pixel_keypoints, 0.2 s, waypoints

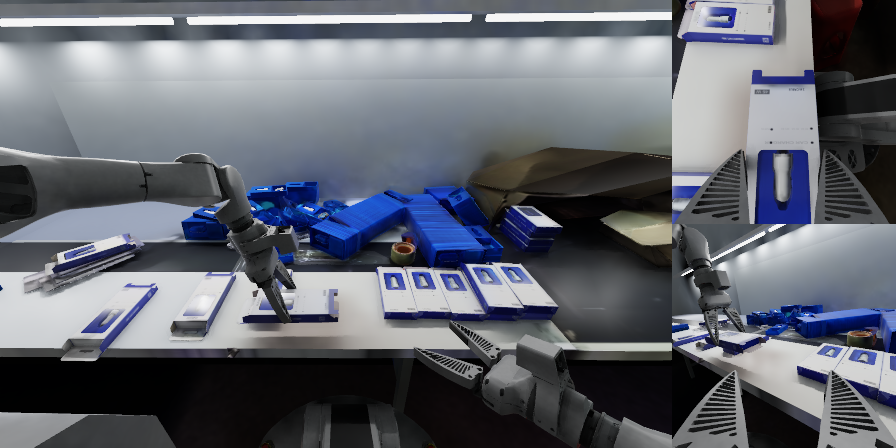R 213 242 570, -59 -18 79, 80 -21 56, 114. L -120 202 697, 34 83 44, 1 46 -89, 98. Base. Camera 593, -1 -89 -47

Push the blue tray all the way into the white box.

R658742489576713471614661489 L444564499457645498469598488 B500500500
